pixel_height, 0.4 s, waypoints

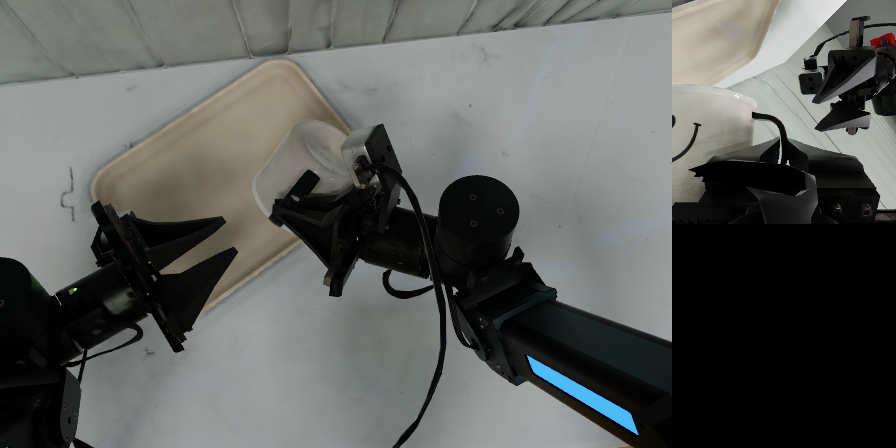R -48 592 179, -95 14 29, -31 -63 -71, 7. L -107 582 147, 83 15 54, 20 82 -54, 37. Camera 759, 0 96 27, 100 0 0

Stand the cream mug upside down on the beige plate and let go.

R262214113539474464493 L206256168523494528501
